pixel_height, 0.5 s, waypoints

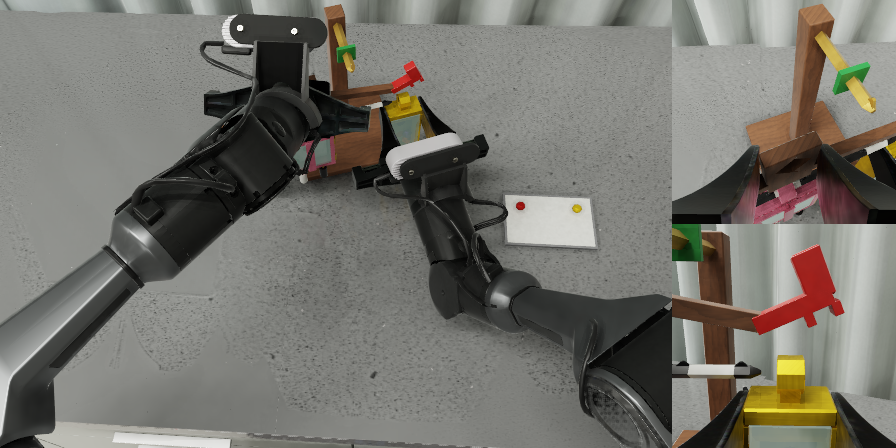R 54 594 452, -26 -7 96, 97 -1 26, 40. L -58 507 418, 11 63 77, 99 0 -14, 29. Camera 715, -4 88 47, 100 4 0

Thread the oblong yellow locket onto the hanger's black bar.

R396120118492500498460 L300096208501501499471
